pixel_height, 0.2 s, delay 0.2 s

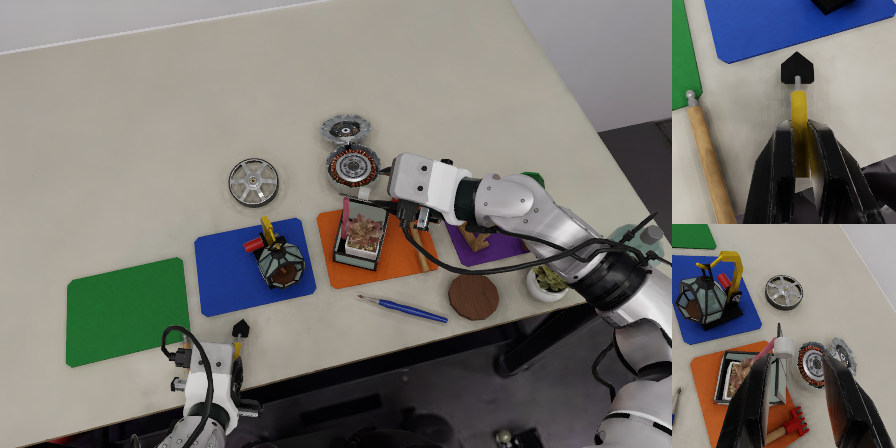R 61 516 337, -79 45 42, 22 -44 87, 34. L -143 681 155, 7 66 75, 100 1 -9, 9. Camera 712, 0 88 48, 100 0 0

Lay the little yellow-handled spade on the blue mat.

R384188197500500500501 L233361034502500500491
